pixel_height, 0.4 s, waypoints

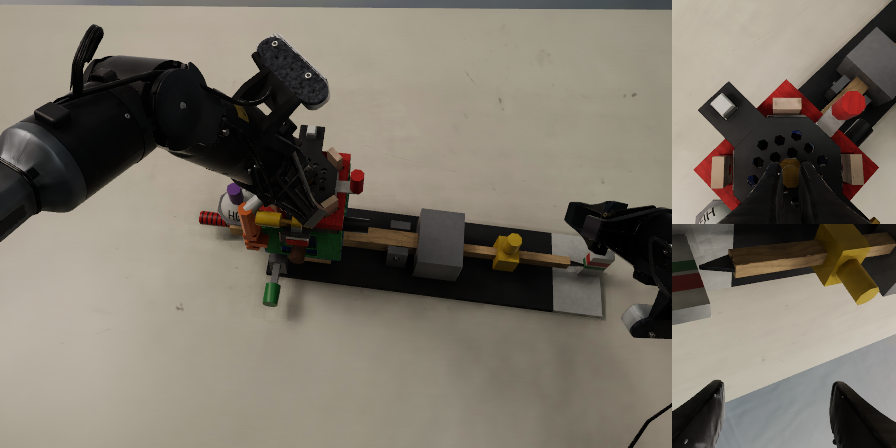R 291 586 298, -35 66 66, -91 -42 -7, 59. L -32 523 319, 42 86 28, 61 -4 -79, 10. Camera 705, 1 90 44, 100 -1 0

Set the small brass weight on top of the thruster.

R598220119500500500501 L295170179499499499519
